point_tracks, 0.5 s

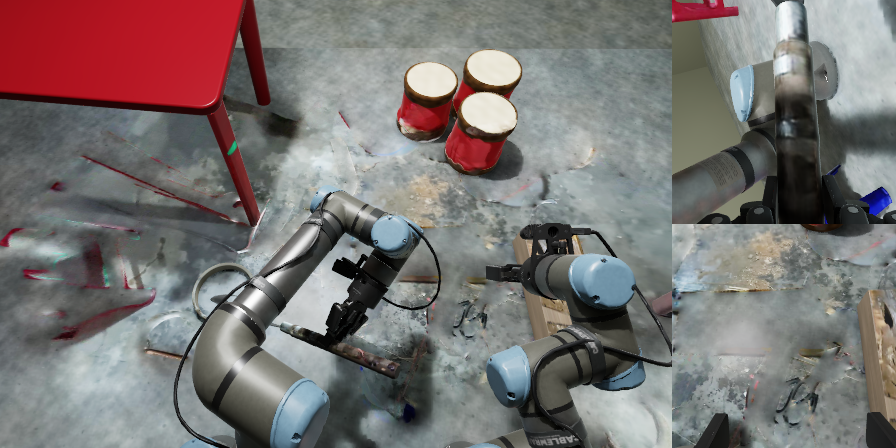R 374 98 914, 0 4 100, 100 0 0, 88. L -12 265 973, -57 82 2, 48 31 82, 32. Camera 1260, -1 -50 -87
0: (540.4, 275.1, 0.794)
1: (488.2, 270.8, 0.914)
2: (539.4, 270.6, 0.914)
10: (361.2, 298.3, 0.971)
11: (336.1, 343.1, 0.995)
12: (324.8, 341.0, 0.952)

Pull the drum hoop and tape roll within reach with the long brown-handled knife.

0: (521.6, 274.4, 0.808)
1: (472.6, 271.5, 0.927)
2: (522.9, 271.0, 0.927)
10: (301.6, 297.5, 0.979)
11: (275.9, 337.3, 1.011)
12: (270.7, 338.3, 0.993)
